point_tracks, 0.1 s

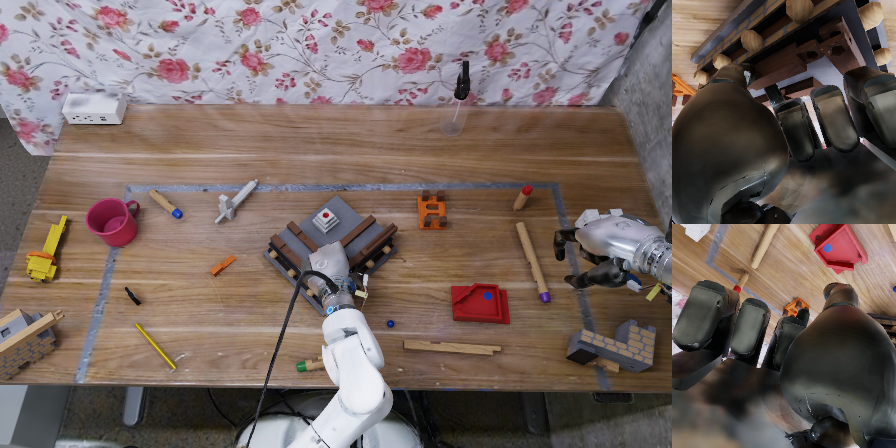R 378 72 843, -26 49 83, 9 87 -49, 28, tips 1 -152 239, 2 -189 239, 9 -150 145, 31 -152 139, 49 -153 126. L 32 83 1062, 33 10 94, -70 -64 32, 13, tips -29 160 222, -30 184 221, -17 159 128, 3 163 122, 21 171 111. Camera 1041, 0 -49 -87
0: (617.8, 233.0, 0.743)
1: (561.1, 254.8, 0.854)
2: (570.1, 281.4, 0.831)
3: (0.001, -0.152, 0.239)
4: (0.002, -0.189, 0.239)
5: (0.009, -0.150, 0.145)
6: (0.031, -0.152, 0.139)
7: (0.049, -0.153, 0.126)
10: (331.6, 262.6, 0.950)
11: (345.7, 258.9, 1.068)
12: (357.0, 269.5, 1.057)
13: (-0.029, 0.160, 0.222)
14: (-0.030, 0.184, 0.221)
15: (-0.017, 0.159, 0.128)
16: (0.003, 0.163, 0.122)
17: (0.021, 0.171, 0.111)

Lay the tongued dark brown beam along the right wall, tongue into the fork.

0: (617.7, 233.0, 0.743)
1: (561.0, 254.4, 0.855)
2: (570.3, 281.9, 0.830)
10: (331.2, 263.7, 0.951)
11: (347.6, 262.1, 1.066)
12: (354.4, 268.5, 1.060)
